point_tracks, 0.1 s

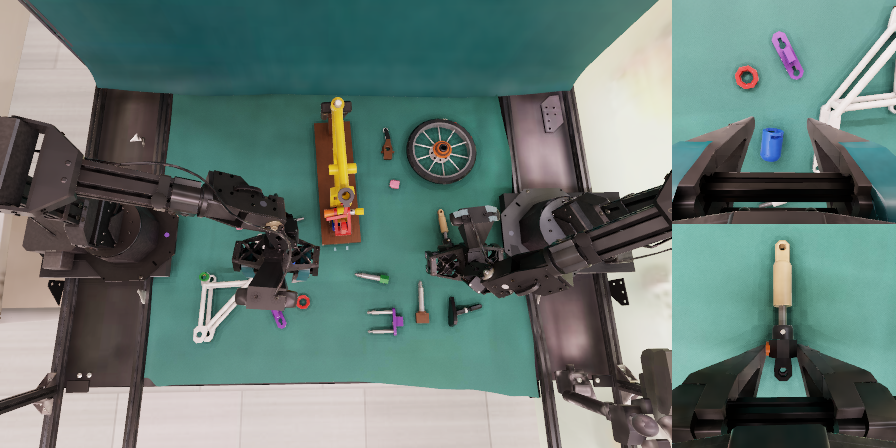R 258 60 785, -6 -18 98, 99 -11 4, 25. L -111 107 680, -9 59 80, -100 -7 -6, 46. Camera 793, 2 -22 -97
0: (472.6, 266.5, 0.667)
1: (439.2, 251.5, 0.784)
2: (458.7, 249.2, 0.786)
10: (276.7, 245.1, 0.584)
11: (262.9, 277.0, 0.678)
12: (296.5, 279.1, 0.682)

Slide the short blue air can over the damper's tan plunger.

0: (472.4, 266.5, 0.667)
1: (444.5, 250.8, 0.784)
2: (453.1, 249.8, 0.785)
10: (279.7, 244.2, 0.596)
11: (265.6, 273.2, 0.693)
12: (298.4, 276.1, 0.697)
